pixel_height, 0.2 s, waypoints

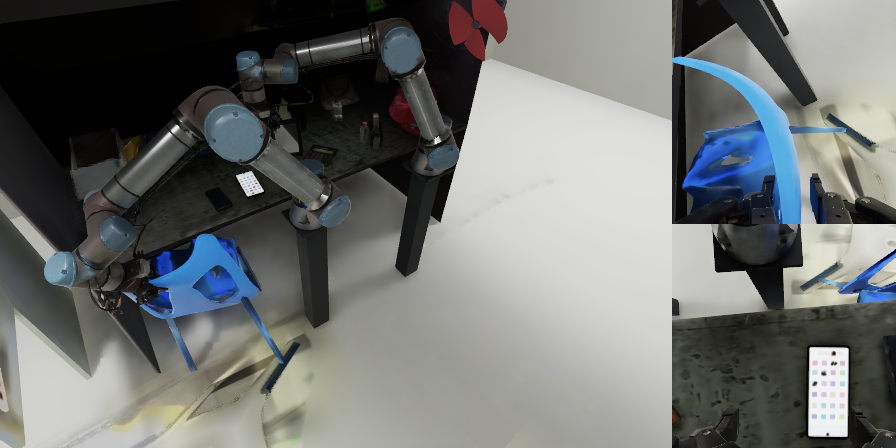R -283 717 1203, 0 100 0, -88 0 -47, 88. L -529 879 657, 28 83 48, 27 41 -87, 31. Camera 917, 0 69 72, 100 0 0

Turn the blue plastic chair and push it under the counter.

R262142200500500500500 L160280036500500500489
